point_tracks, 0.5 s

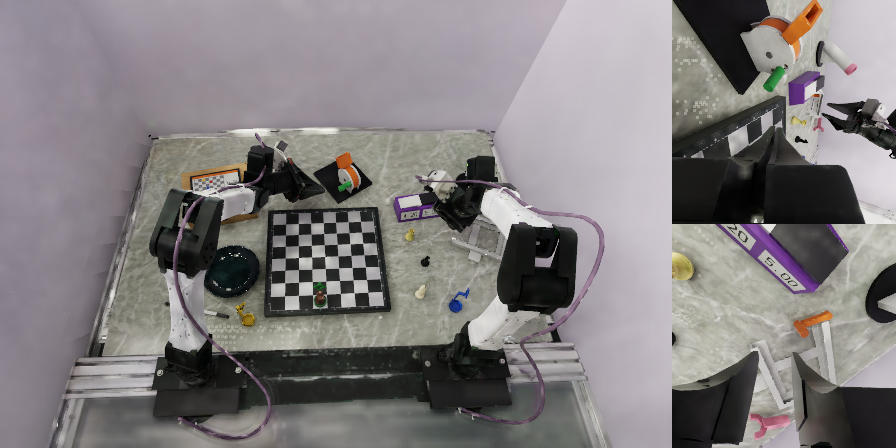R 322 -13 1040, -18 9 98, 62 -76 19, 34. L -49 -100 1053, 74 -21 64, 50 -46 -73, 0. Camera 953, 2 -52 -86
0: (478.3, 214.0, 0.922)
1: (448.7, 226.7, 1.035)
2: (459.9, 211.8, 1.045)
10: (282.3, 194.7, 0.976)
11: (320.0, 185.7, 1.046)
12: (316.6, 189.5, 1.061)

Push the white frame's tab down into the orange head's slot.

0: (512.9, 221.8, 0.903)
1: (480.0, 244.0, 1.004)
2: (486.5, 227.8, 1.025)
10: (282.3, 194.7, 0.976)
11: (320.0, 185.7, 1.046)
12: (316.5, 189.6, 1.061)
